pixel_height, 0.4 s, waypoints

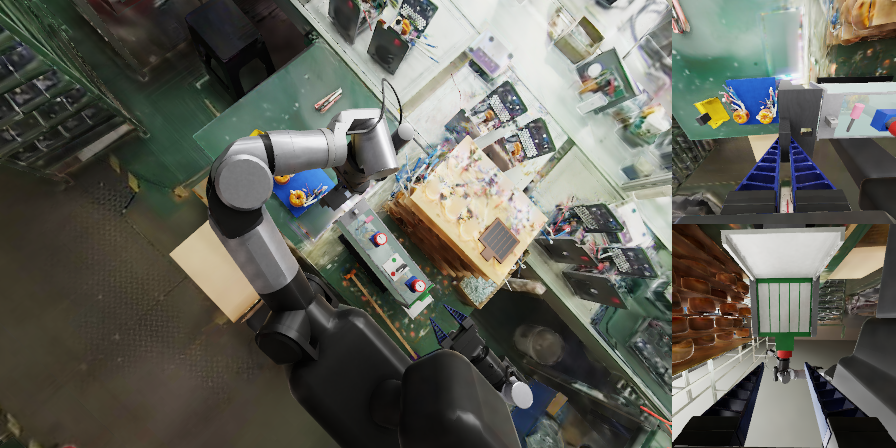R 451 797 -197, -61 24 76, -78 0 -63, 60. L 138 756 195, -1 100 0, 64 0 -77, 14. Camera 1058, 15 98 10, 99 -16 0

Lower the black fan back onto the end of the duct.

R439313261500500500501 L349194303500501499486
